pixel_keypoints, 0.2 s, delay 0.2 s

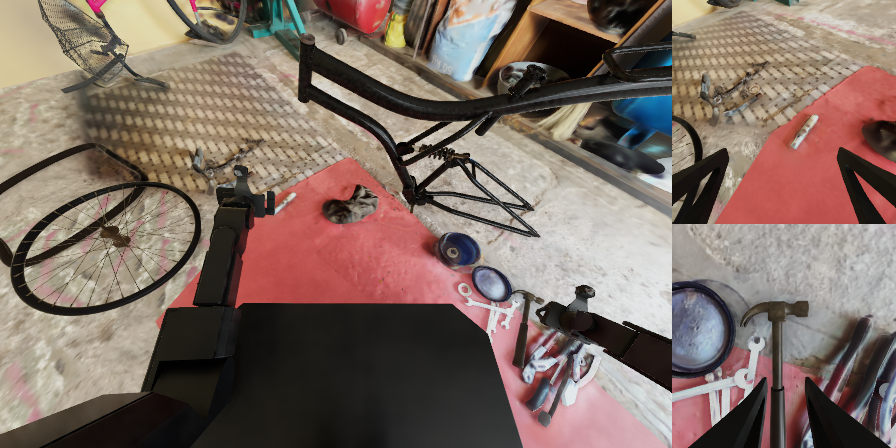R 631 275 641, 19 21 96, 85 45 -27, 34. L -248 -91 634, -10 -49 87, 99 6 15, 99. Base. Camera 770, 0 -49 -87

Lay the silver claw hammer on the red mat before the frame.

R728651566685629555706646554 L406480500 B500500500
